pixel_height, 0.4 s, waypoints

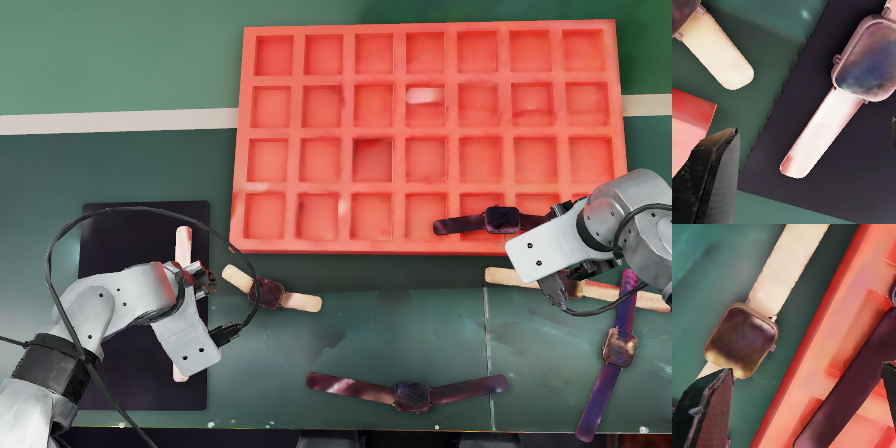R 190 746 144, -15 99 -4, -39 -2 92, 50. L -249 763 105, -5 99 14, -91 2 -42, 49. Camera 845, -9 97 24, 100 9 0

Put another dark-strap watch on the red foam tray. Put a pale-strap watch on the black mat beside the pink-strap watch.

R606312086502444495501 L232289077488447489501
